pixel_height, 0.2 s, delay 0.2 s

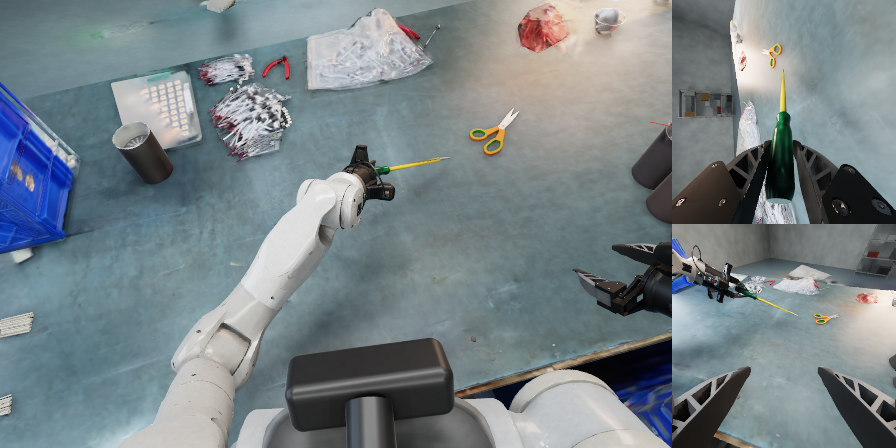R 378 632 293, -39 59 71, 88 0 48, 82. L 19 725 579, 30 62 72, -14 78 -61, 24. Camera 914, -7 85 52, 100 8 0

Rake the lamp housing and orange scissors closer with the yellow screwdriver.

L418147220515512528476
